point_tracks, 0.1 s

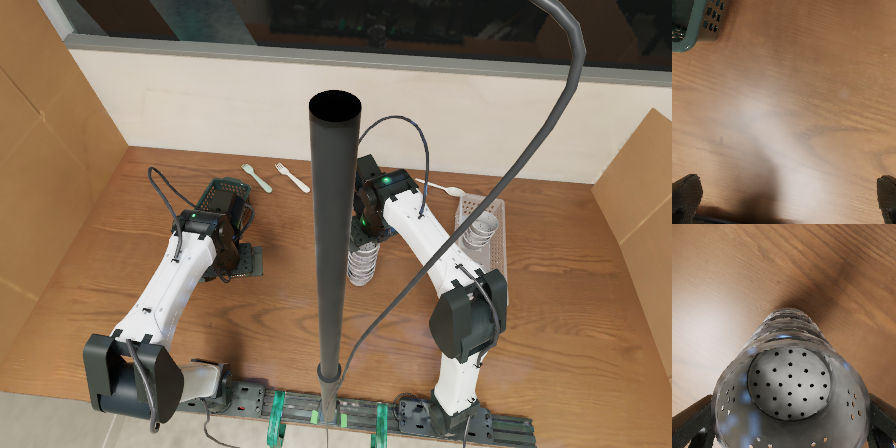R 68 36 856, -11 40 91, 90 -35 26, 75. L -230 110 831, -5 42 91, 99 -10 10, 92. Camera 930, 2 -56 -83
0: (375.7, 218.2, 0.747)
1: (347.2, 246.5, 0.844)
2: (382.6, 232.0, 0.868)
10: (222.8, 254.2, 0.722)
11: (259.7, 269.7, 0.836)
12: (209.9, 275.2, 0.825)

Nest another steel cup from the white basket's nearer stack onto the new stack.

0: (372.8, 220.7, 0.768)
1: (347.2, 250.2, 0.863)
2: (380.4, 236.5, 0.886)
10: (222.8, 254.1, 0.722)
11: (259.9, 269.5, 0.836)
12: (209.9, 275.1, 0.825)
